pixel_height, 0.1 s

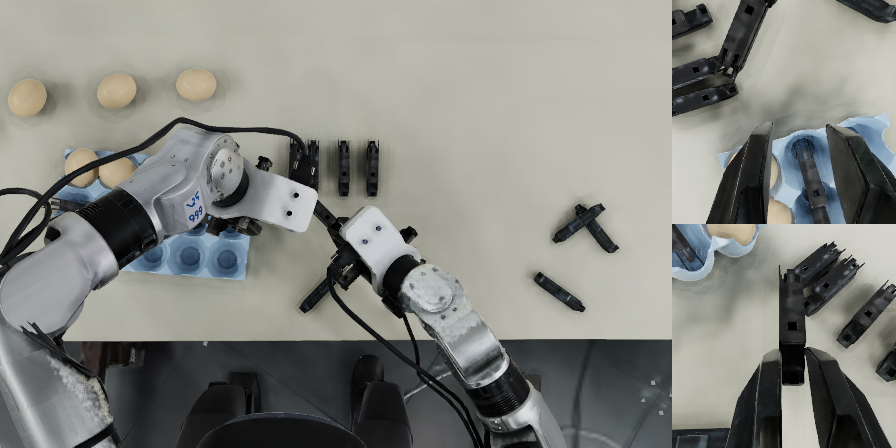R 51 823 135, -59 57 57, 70 1 71, 14. L -40 780 142, 30 95 -12, -33 -1 -94, 30. Camera 864, 6 98 17, 100 -6 0

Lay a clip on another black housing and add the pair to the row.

R358218042500523500486 L252218079506491521499
